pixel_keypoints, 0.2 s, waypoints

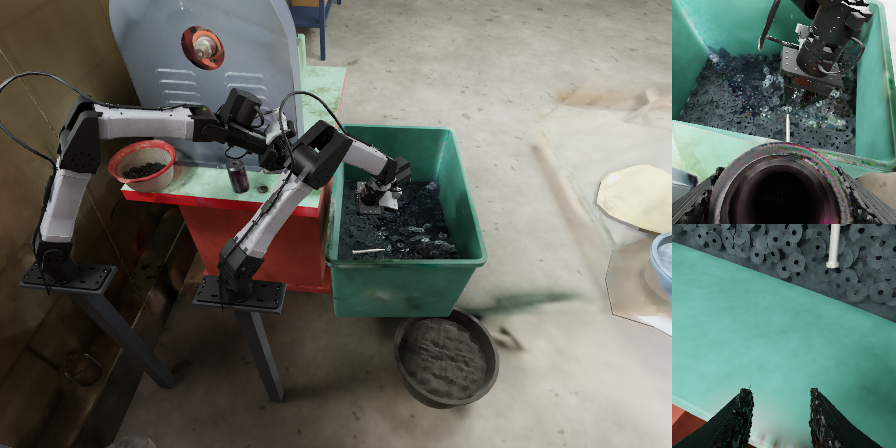R 75 -47 1214, -25 35 90, 7 94 -34, 32. L -113 -177 1028, 79 26 55, 15 79 -59, 54. Camera 1258, 0 -66 -75

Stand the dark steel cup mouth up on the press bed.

R538465535530484530531501529 L421387539458421557457409534
